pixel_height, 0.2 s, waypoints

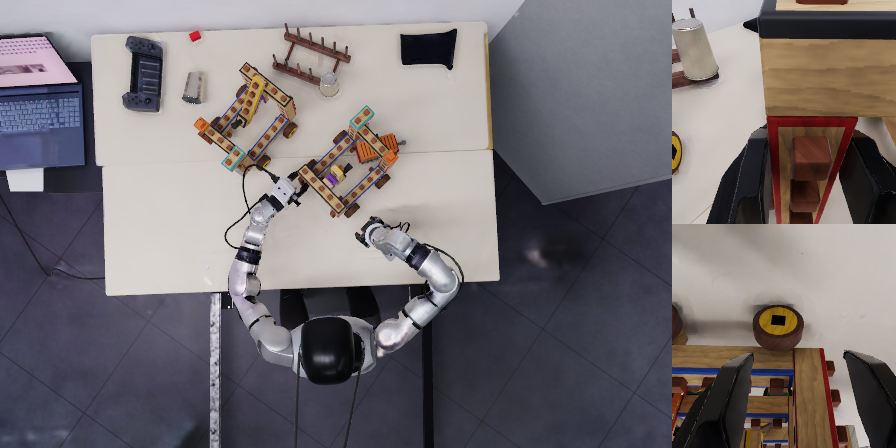R 83 1394 55, -25 94 25, -69 0 -73, 52. L -82 1366 197, 69 24 68, 70 -1 -71, 31. Camera 1505, 0 100 5, 100 0 0

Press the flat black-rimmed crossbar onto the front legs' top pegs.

R365227111500500500501 L305175141501499500469
